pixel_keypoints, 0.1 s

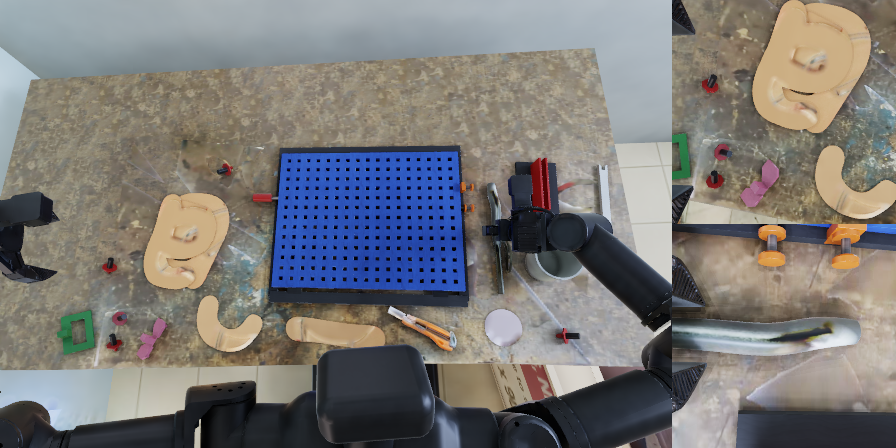R 446 18 1111, 10 3 99, 100 -2 -10, 43. L -563 50 812, 9 29 95, 16 94 -30, 103. Camera 1127, -9 -28 -95

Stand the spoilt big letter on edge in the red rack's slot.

R676509488651510489672509490 L184515531231573531234505522
